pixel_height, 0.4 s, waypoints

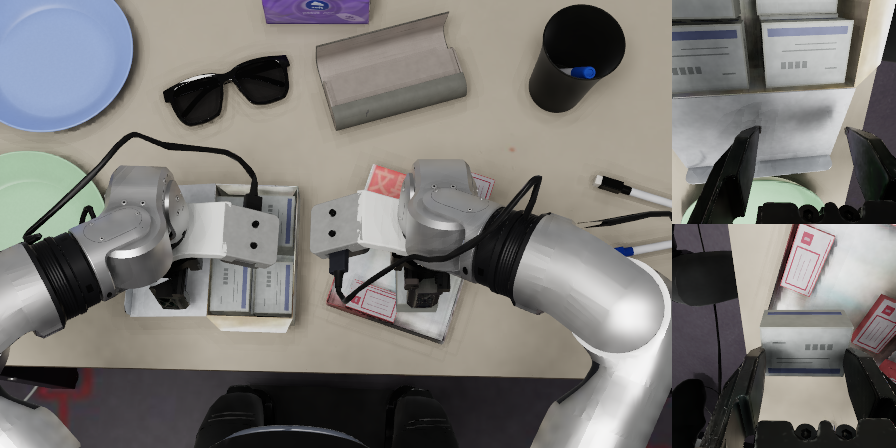R 80 813 150, 2 98 -19, 1 19 98, 48. L -152 830 156, 0 99 -14, -4 -14 -99, 57. Camera 905, 0 97 24, 100 0 0

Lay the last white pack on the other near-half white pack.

R347271096502502501489 L112271077509511499499
